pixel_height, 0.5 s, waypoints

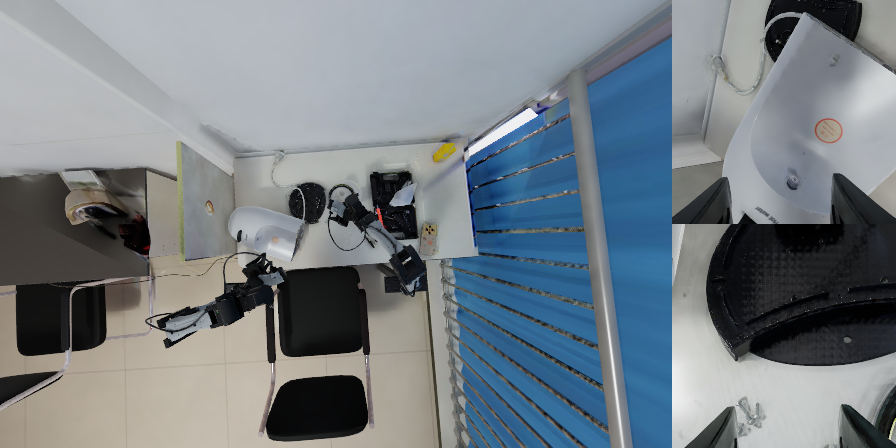R -28 1137 108, -75 65 9, 27 19 94, 44. L -266 888 -86, 16 70 70, 34 62 -71, 44. Camera 1207, -1 100 5, 100 1 0

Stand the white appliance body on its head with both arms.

R327215100507507519501 L281261278503504519501
